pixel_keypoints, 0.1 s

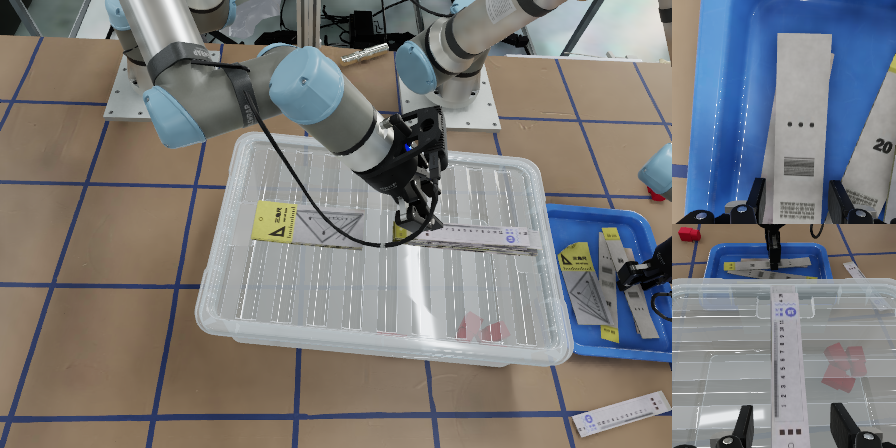R 152 -24 672, 61 43 66, -7 87 -49, 56. L 621 127 904, -4 50 87, -100 2 -6, 47. Camera 830, 6 -49 -87

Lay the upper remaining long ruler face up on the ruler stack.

R549402467591432473593500467 L835554504781591504807590503
